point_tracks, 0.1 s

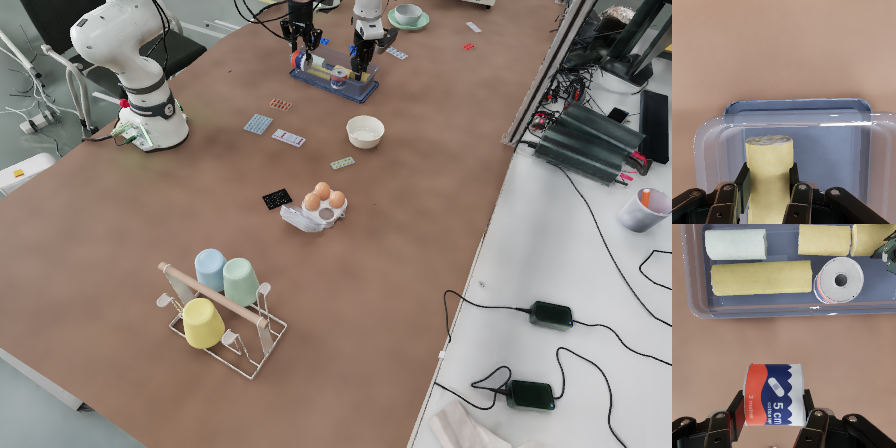R -112 -549 1245, -4 59 81, 87 43 -26, 50. L 89 -539 1388, -5 59 81, -50 69 -53, 34. Camera 848, 4 -59 -81
0: (300.4, 16.4, 1.148)
1: (292.5, 51.0, 1.254)
2: (310.7, 57.7, 1.236)
10: (364.3, 42.4, 1.291)
11: (357.2, 78.2, 1.374)
12: (364.1, 71.0, 1.403)

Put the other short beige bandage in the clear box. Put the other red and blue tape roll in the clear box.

0: (300.2, 16.3, 1.148)
1: (297.5, 52.9, 1.249)
2: (305.3, 55.8, 1.241)
10: (364.6, 41.5, 1.288)
11: (359.7, 75.1, 1.380)
12: (362.3, 72.4, 1.390)
